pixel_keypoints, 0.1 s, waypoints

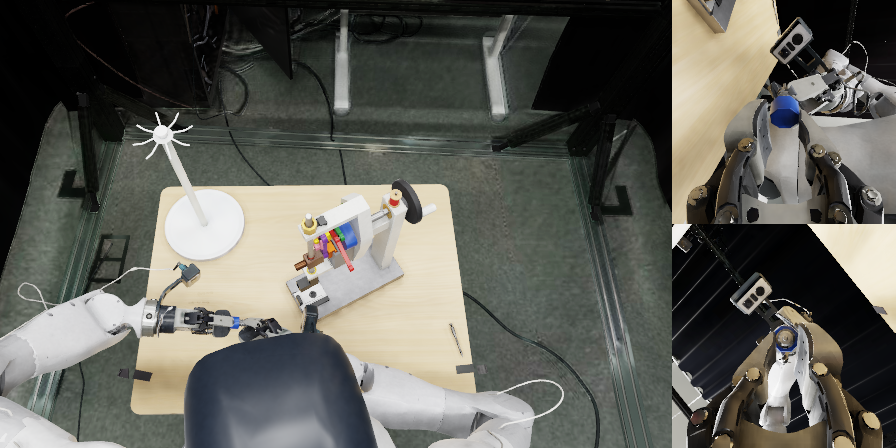R -191 216 1110, -80 -38 46, -19 89 41, 16. L -227 210 1106, 97 10 24, 26 -32 -91, 24. Camera 1255, 2 -44 -90

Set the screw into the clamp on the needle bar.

R454691501412637499411662503 L336642500395645510395648490
